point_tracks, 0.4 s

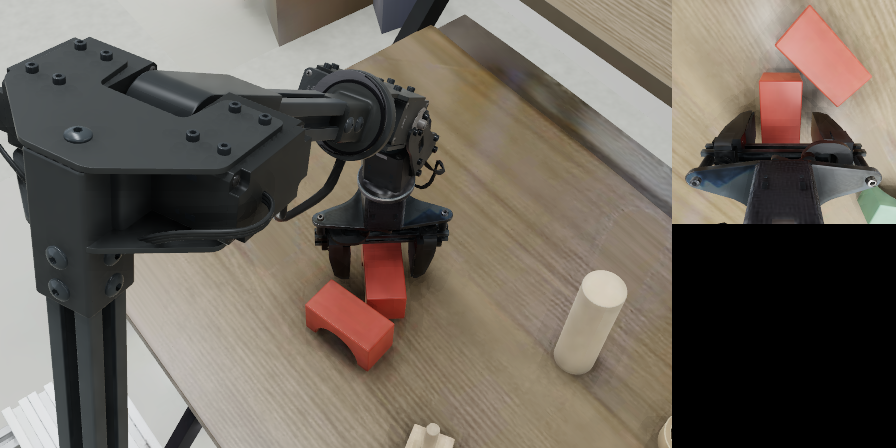R 34 26 671, 0 61 80, -100 4 -3, 48. Camera 576, 0 -61 -80
0: (387.7, 153.2, 0.575)
1: (423.5, 255.9, 0.672)
2: (335.5, 259.2, 0.670)

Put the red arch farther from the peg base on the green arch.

0: (388.6, 159.8, 0.579)
1: (405.7, 262.5, 0.675)
2: (354.9, 264.1, 0.674)
